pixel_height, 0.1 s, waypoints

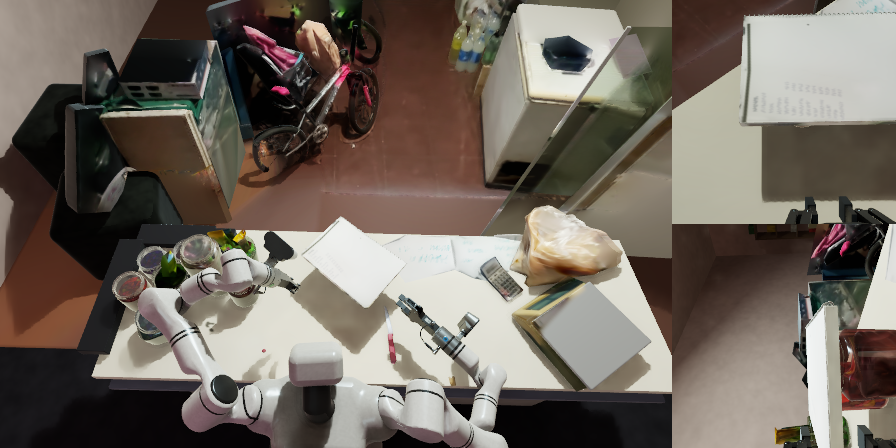R 219 1155 484, -71 -2 71, -1 100 1, 44. L -119 1080 511, 29 90 31, 73 0 -69, 25. Camera 1302, 1 83 56, 100 -1 0

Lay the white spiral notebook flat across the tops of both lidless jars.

done
